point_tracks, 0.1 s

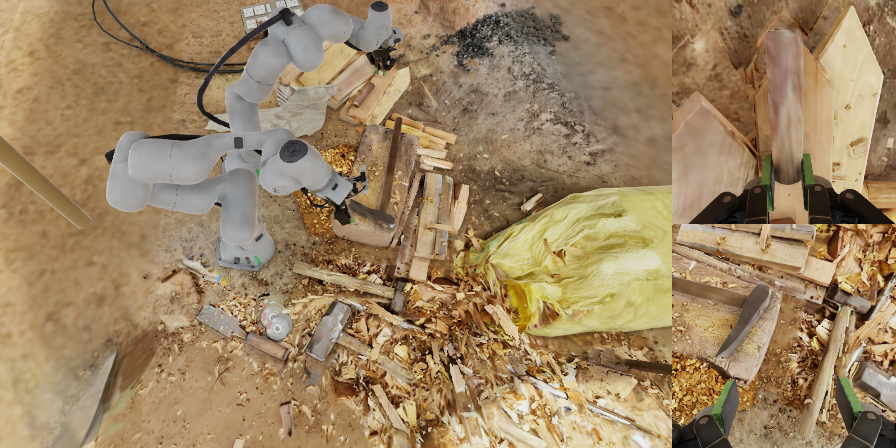R 44 -46 1315, 44 38 81, 10 88 -46, 88. L 202 -678 1907, 12 37 92, 86 42 -28, 26. Camera 1524, 0 -45 -89
0: (333.0, 191.8, 1.217)
1: (348.5, 194.1, 1.340)
2: (352.5, 224.6, 1.290)
10: (381.0, 51.0, 1.796)
11: (386.3, 72.7, 1.900)
12: (377.0, 69.4, 1.913)

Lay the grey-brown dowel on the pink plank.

10: (381.8, 50.8, 1.796)
11: (385.8, 72.1, 1.902)
12: (379.3, 69.7, 1.912)
